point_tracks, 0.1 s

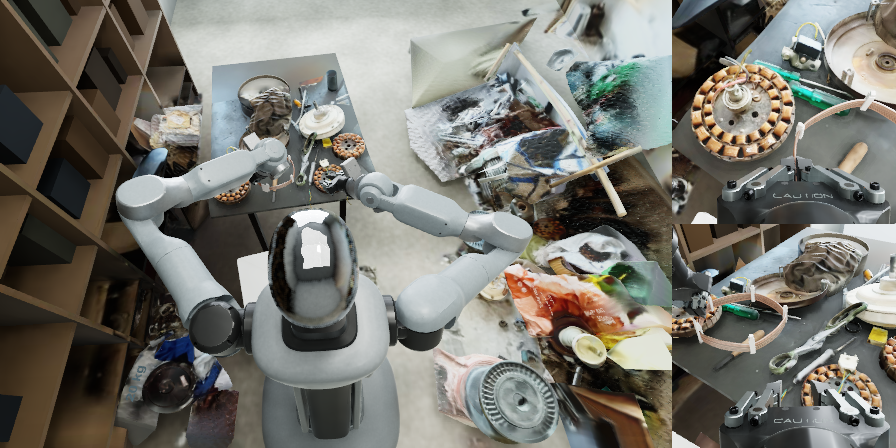R -41 -151 1260, -50 -21 84, 76 -57 31, 32. L -282 -153 1319, -33 14 93, 75 -57 35, 3. Camera 1177, 0 -48 -88
0: (342.0, 183.6, 1.159)
1: (317.9, 183.7, 1.252)
2: (329.6, 175.5, 1.268)
10: (261.3, 171.8, 1.207)
11: (259.3, 179.3, 1.323)
12: (253.9, 182.7, 1.315)

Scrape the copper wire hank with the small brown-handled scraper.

0: (330.0, 187.0, 1.168)
1: (308.1, 184.7, 1.263)
2: (320.7, 177.6, 1.278)
10: (254.4, 165.1, 1.203)
11: (255.8, 171.3, 1.322)
12: (250.6, 173.5, 1.317)
